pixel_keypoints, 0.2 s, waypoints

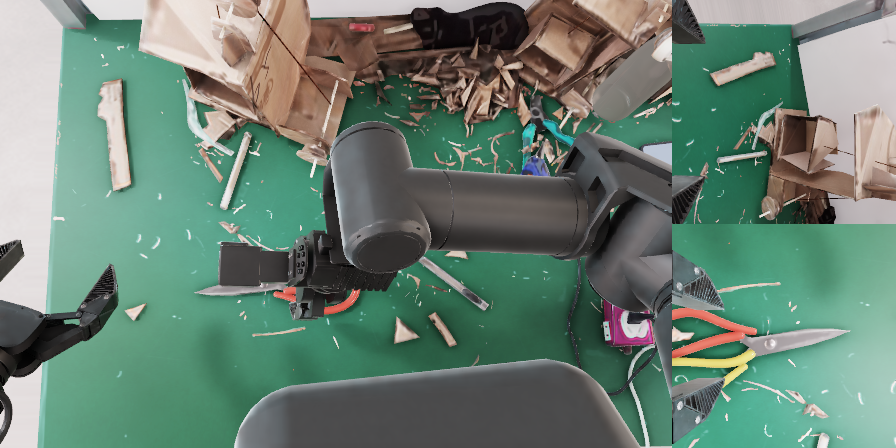R -53 77 797, -26 19 95, 1 -98 20, 63. L -308 30 656, 19 -63 75, 97 25 -3, 108. Camera 870, 0 -20 -98

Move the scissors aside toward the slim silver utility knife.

R460566515448623515446543513
